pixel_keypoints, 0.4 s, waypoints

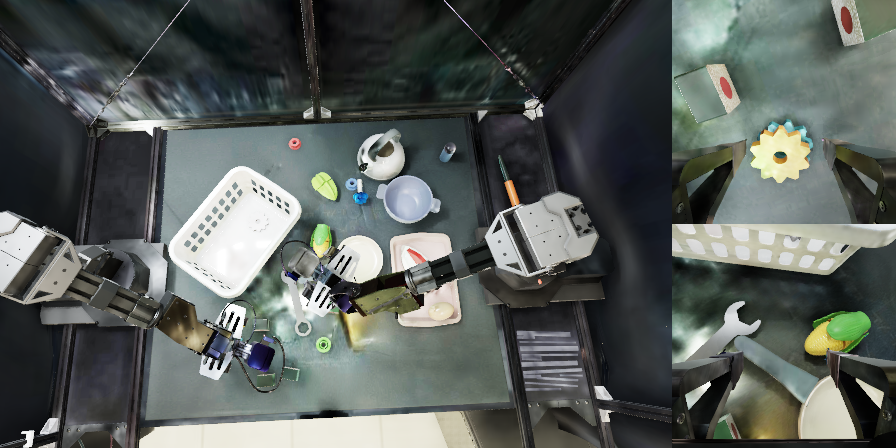R -42 102 928, -42 -16 89, 53 -84 9, 63. L -236 270 940, 2 30 95, -31 91 -28, 64. Camera 1003, 0 -30 -96

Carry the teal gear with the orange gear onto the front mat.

R504591500472591500491544500 L383672522389701520403648519
